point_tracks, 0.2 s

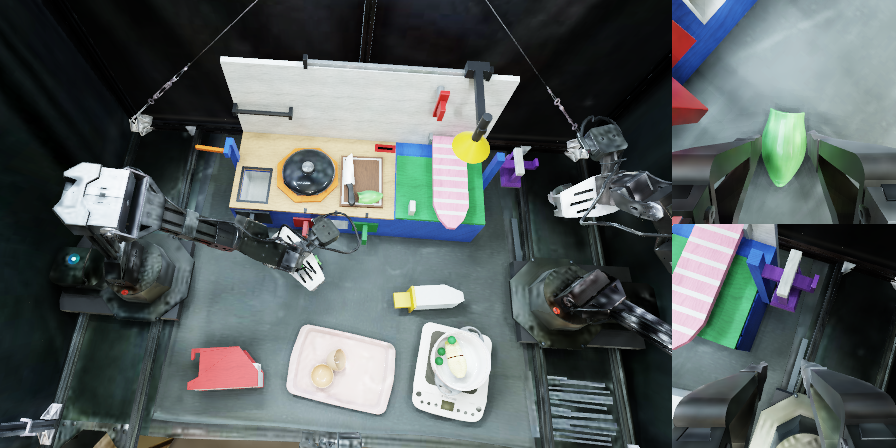R 425 -56 799, -15 -14 98, 97 -23 12, 25. L -64 96 1018, 27 16 95, 60 74 -30, 33. Camera 990, 1 -38 -93
0: (611.2, 199.5, 0.682)
1: (550.1, 197.2, 0.796)
2: (571.8, 191.8, 0.802)
10: (290.9, 259.9, 0.904)
11: (315.9, 272.5, 1.010)
12: (303.2, 255.6, 1.025)

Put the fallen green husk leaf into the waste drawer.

0: (611.1, 199.6, 0.682)
1: (550.0, 197.3, 0.797)
2: (571.9, 191.9, 0.802)
10: (292.5, 259.2, 0.903)
11: (313.6, 267.0, 1.013)
12: (308.7, 260.7, 1.020)
